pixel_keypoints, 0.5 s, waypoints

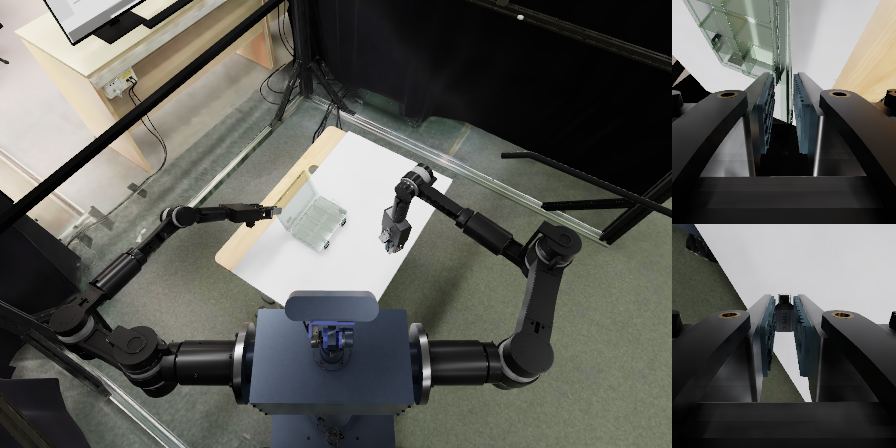R 186 84 1416, 0 49 87, -49 -76 43, 12. L -211 -48 1440, 62 -8 78, -77 -24 59, 13. Camera 1366, 0 -50 -87

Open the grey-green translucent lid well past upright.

R558512500555540502552533499 L411477507437475502441477506
